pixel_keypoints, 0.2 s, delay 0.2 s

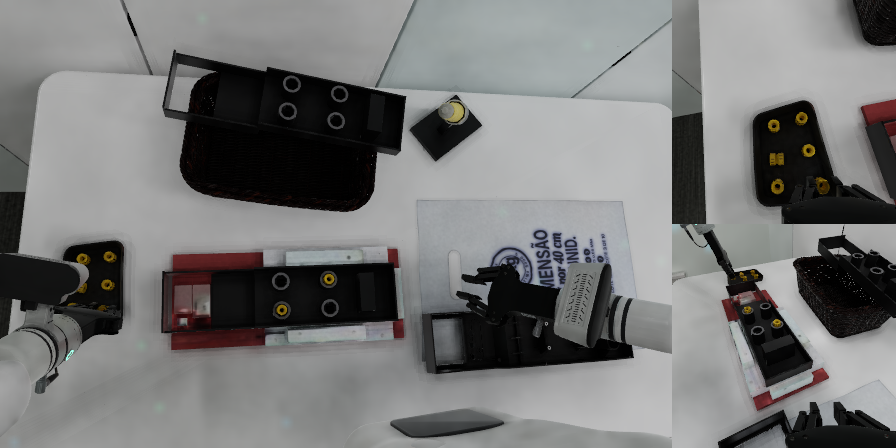R 200 97 783, -75 -11 65, 35 -90 26, 15. L -348 130 765, -8 -5 100, 98 18 8, 15. Camera 858, 14 -22 -97

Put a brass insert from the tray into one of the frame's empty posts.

R710619500627613499635576501 L258658430303632441290623444
